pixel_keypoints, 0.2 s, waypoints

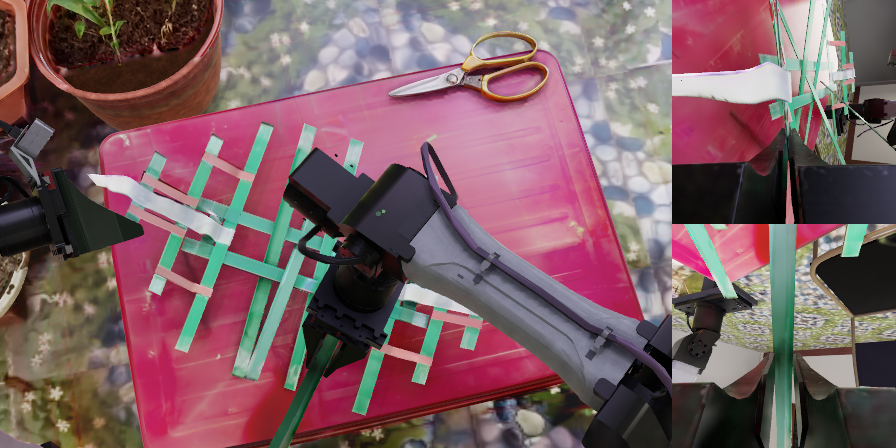R -13 137 858, -26 57 77, 88 46 -4, 15. L -240 4 977, 87 -29 39, 39 -5 -92, 2. Camera 1036, 0 -28 -96

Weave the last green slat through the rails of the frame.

R523602532482668534498681536 L192551500298504502294505498
